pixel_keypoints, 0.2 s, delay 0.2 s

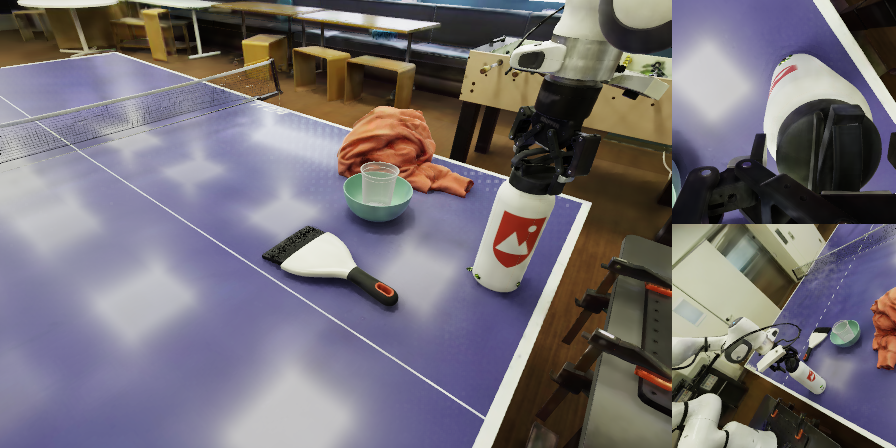R 332 -72 601, -2 81 58, 23 57 -79, 88. Camera 506, 2 -81 -58

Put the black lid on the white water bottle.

R723324499675410502719456494
